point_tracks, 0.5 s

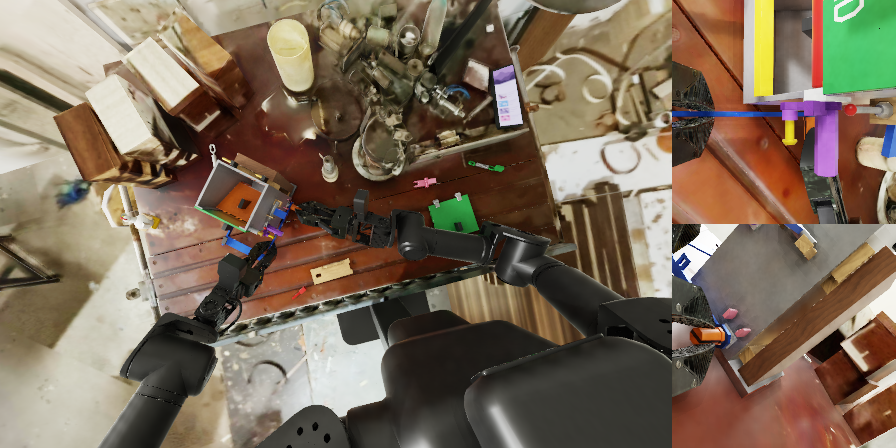R -113 -44 670, -93 -29 23, 36 -70 62, 15. L -197 64 666, 28 -54 80, 90 44 -1, 5. Camera 700, -1 0 -100
0: (335.6, 220.5, 0.643)
1: (296.3, 213.3, 0.659)
2: (301.7, 205.7, 0.680)
10: (247.4, 273.5, 0.571)
11: (274.7, 246.9, 0.666)
12: (267.4, 243.3, 0.666)

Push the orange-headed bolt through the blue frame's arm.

0: (332.9, 223.0, 0.637)
1: (296.3, 211.7, 0.667)
2: (299.5, 206.2, 0.672)
10: (247.0, 273.4, 0.571)
11: (273.5, 246.5, 0.666)
12: (267.6, 243.6, 0.666)
